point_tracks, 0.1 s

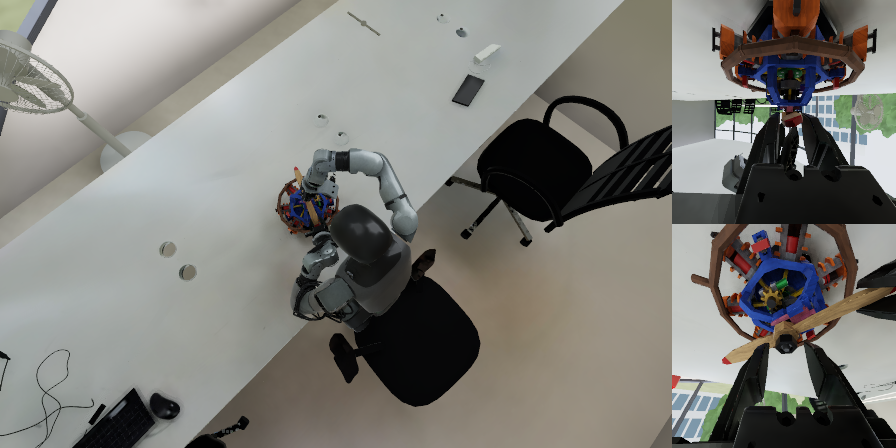R -101 -102 1150, -26 26 93, -20 93 -31, 38. L -71 -13 1150, -29 -62 73, -94 32 -10, 22. Camera 1235, -1 -30 -95
0: (313.2, 180.8, 1.038)
1: (308.3, 186.5, 1.159)
2: (304.5, 201.7, 1.141)
10: (324.5, 243.7, 1.063)
11: (309.3, 222.3, 1.148)
12: (321.1, 218.3, 1.152)

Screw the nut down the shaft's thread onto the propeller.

0: (313.4, 178.5, 1.041)
1: (307.0, 185.6, 1.160)
2: (306.7, 201.3, 1.142)
10: (324.5, 243.7, 1.063)
11: (312.5, 221.2, 1.149)
12: (318.0, 219.3, 1.151)
